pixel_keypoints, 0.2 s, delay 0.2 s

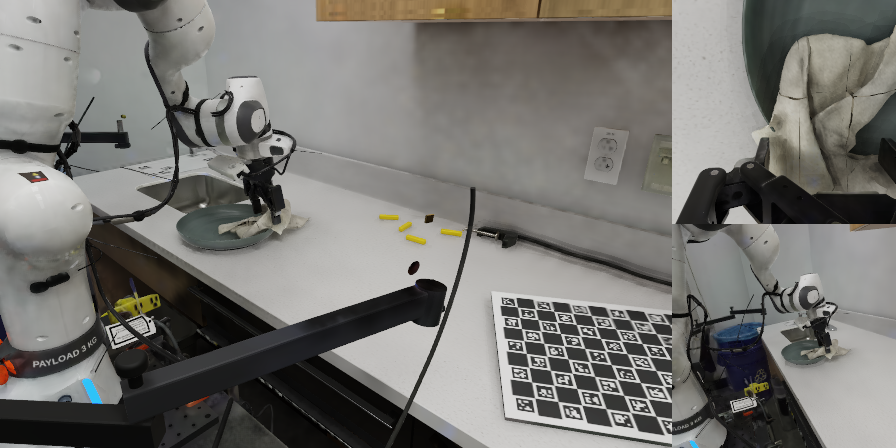R -171 -13 1177, 9 89 45, -62 -30 72, 88. Camera 484, 0 -92 -38

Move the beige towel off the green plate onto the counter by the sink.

R424425498443502497421483498
